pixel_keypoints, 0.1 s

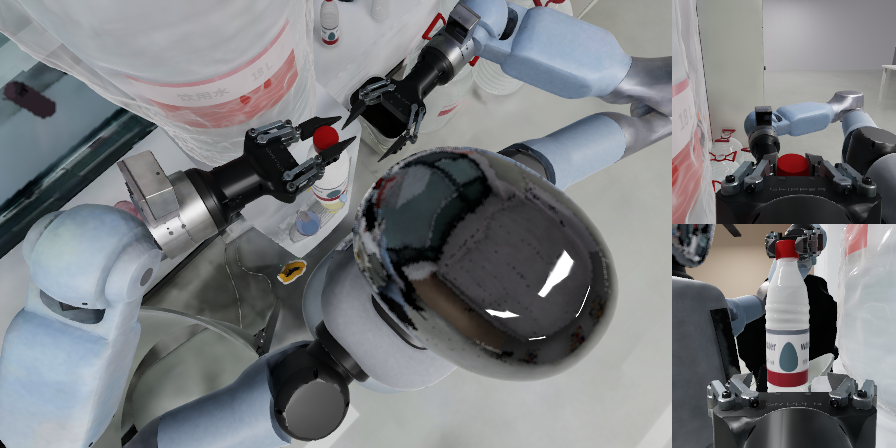R 44 -137 573, -69 73 -4, -72 -68 13, 82. L 7 -117 422, 79 -50 37, 58 80 -15, 31. Camera 1467, 0 -18 -98

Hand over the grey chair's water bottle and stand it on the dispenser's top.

R569311500545416499499355500 L423424499511370505501352494
